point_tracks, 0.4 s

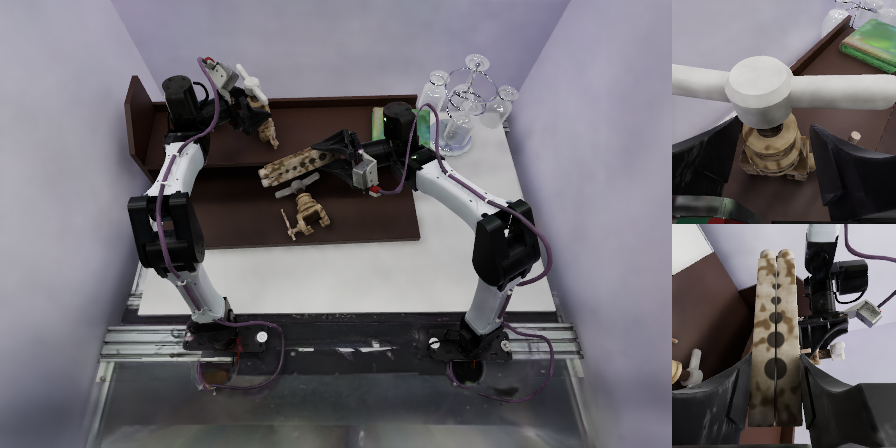R -37 -151 832, -98 22 -4, -14 -74 -66, 44. L -194 -297 913, 77 -52 37, 64 69 -34, 70. Camera 971, 2 -46 -89
0: (371.1, 146.2, 0.837)
1: (321.7, 169.1, 0.853)
2: (317.0, 144.8, 0.811)
10: (214.4, 124.4, 0.869)
11: (268.1, 114.8, 0.898)
12: (247.6, 93.7, 0.929)

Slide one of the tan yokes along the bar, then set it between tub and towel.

0: (383.2, 150.5, 0.819)
1: (330.1, 161.6, 0.826)
2: (329.1, 154.0, 0.812)
10: (206.2, 127.6, 0.860)
11: (260.7, 118.1, 0.889)
12: (240.5, 96.4, 0.920)
